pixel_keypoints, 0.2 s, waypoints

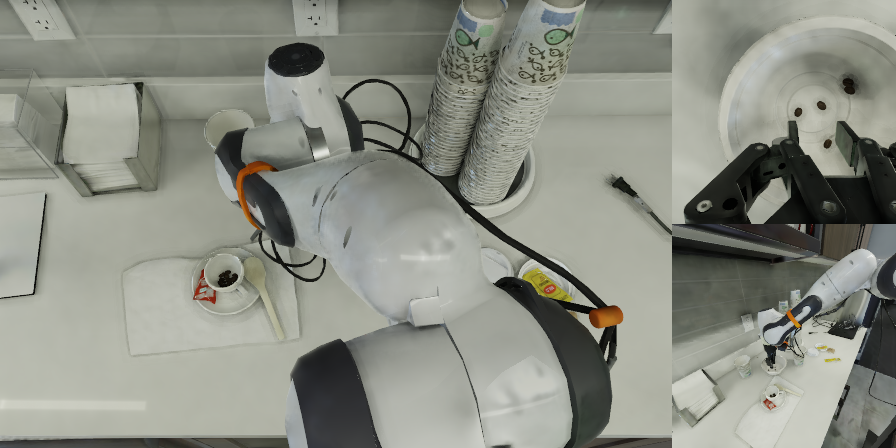R -47 -41 977, 1 47 88, -86 46 -23, 39. Camera 893, -1 -45 -89

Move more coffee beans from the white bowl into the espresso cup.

R473422501492464502462487503
